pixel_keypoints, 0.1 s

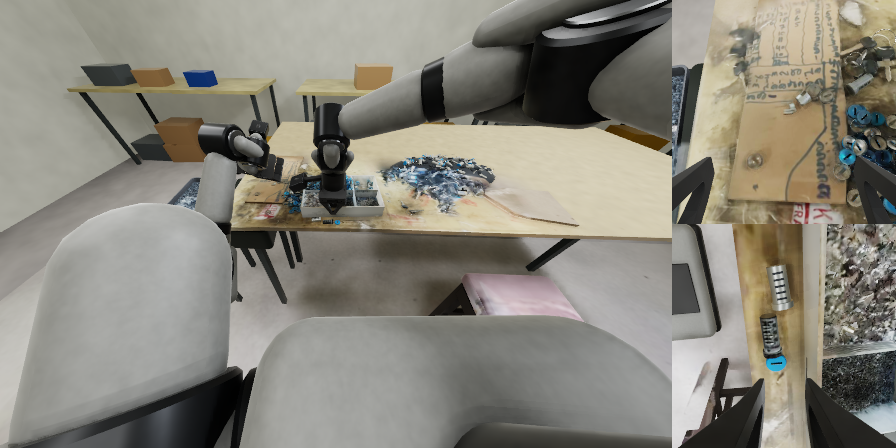R -8 -46 546, -1 61 79, 4 -79 61, 25. L -226 -167 585, -12 -7 99, 98 16 13, 89. Base. Camera 418, 0 -70 -71

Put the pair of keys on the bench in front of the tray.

R509417500507479494509460504 L415405500446425500410415500 B500500500
